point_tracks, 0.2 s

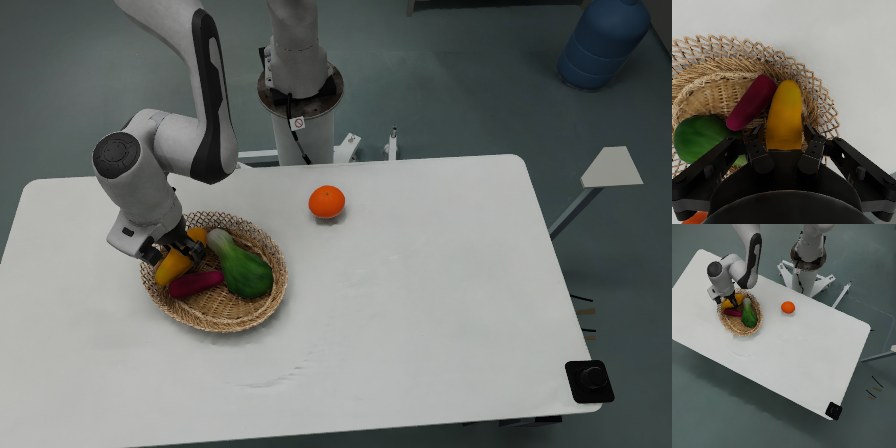R -316 59 919, -1 49 87, -88 -42 22, 64. Camera 887, 1 -47 -88
0: (163.9, 224.4, 0.815)
1: (199.4, 261.6, 0.910)
2: (166.6, 244.0, 0.929)

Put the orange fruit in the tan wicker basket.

0: (163.9, 200.5, 0.763)
1: (205.9, 245.0, 0.856)
2: (164.3, 220.1, 0.882)
